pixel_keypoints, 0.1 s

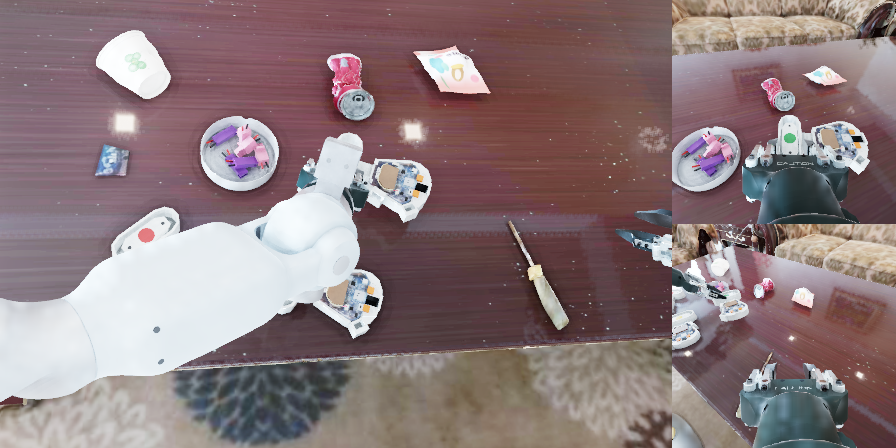R 412 0 906, -58 -23 78, 75 -52 41, 45. L 8 -83 942, 12 -35 93, 95 31 -1, 42. Camera 866, 19 -42 -89

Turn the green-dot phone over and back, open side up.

R872533500780520499808481501 L486438497501401497487394495
